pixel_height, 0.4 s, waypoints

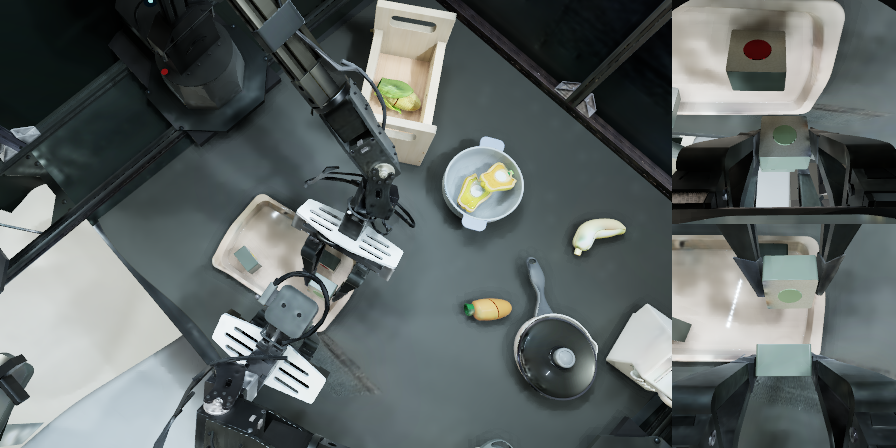R -61 649 1, 29 84 46, 85 0 -53, 37. L -24 645 52, -32 75 -59, 87 -2 -49, 37. Camera 710, -1 97 22, 100 1 0

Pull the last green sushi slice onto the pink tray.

R301299025503506501485 L280223068524480491484
